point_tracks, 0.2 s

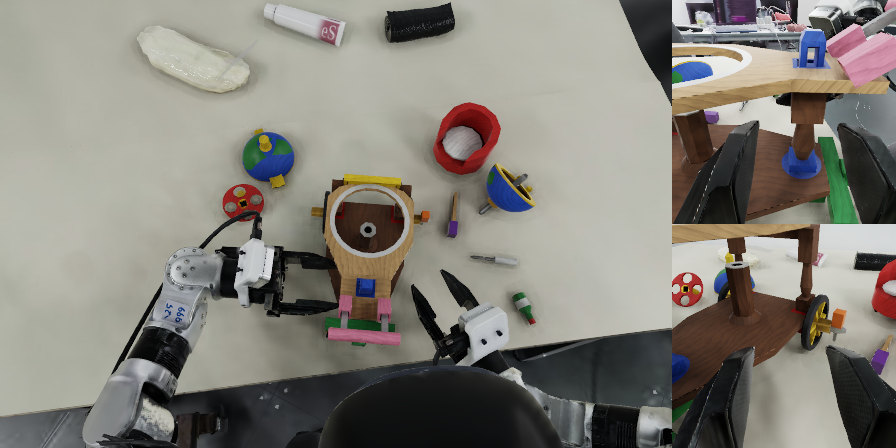R 123 80 631, -47 -79 41, 89 -42 21, 40. L -5 76 593, 100 5 -4, -7 92 -38, 44. Camera 686, 0 -37 -93
0: (485.4, 370.2, 0.582)
1: (411.0, 296.3, 0.624)
2: (450.1, 275.8, 0.637)
10: (234.1, 280.4, 0.598)
11: (329.7, 312.5, 0.581)
12: (333.4, 261.0, 0.605)

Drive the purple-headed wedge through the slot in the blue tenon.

0: (474.9, 372.2, 0.579)
1: (413.3, 290.5, 0.635)
2: (454.7, 277.8, 0.644)
10: (233.0, 281.5, 0.599)
11: (328.4, 314.8, 0.582)
12: (332.3, 261.8, 0.607)
